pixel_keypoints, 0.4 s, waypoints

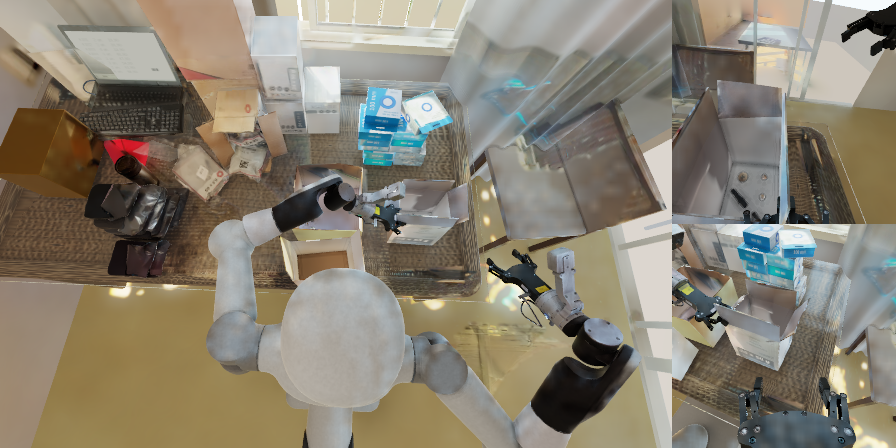R 452 95 777, -25 -56 79, 95 -29 9, 69. L 220 -5 961, 84 28 47, -8 91 -41, 5. Camera 1119, 0 -30 -95

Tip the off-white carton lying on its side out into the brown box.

L540474458568495463568489459
